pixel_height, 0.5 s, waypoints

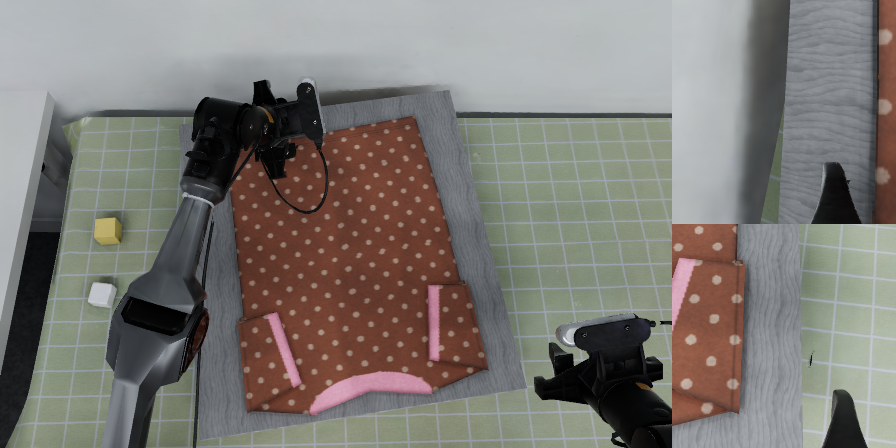R 298 789 150, -9 80 59, 99 0 16, 43. L -77 864 507, 26 87 43, 17 39 -90, 37. Camera 1005, 0 93 38, 100 0 0

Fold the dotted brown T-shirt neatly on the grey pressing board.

R574350216500500500501 L288130130503498501499
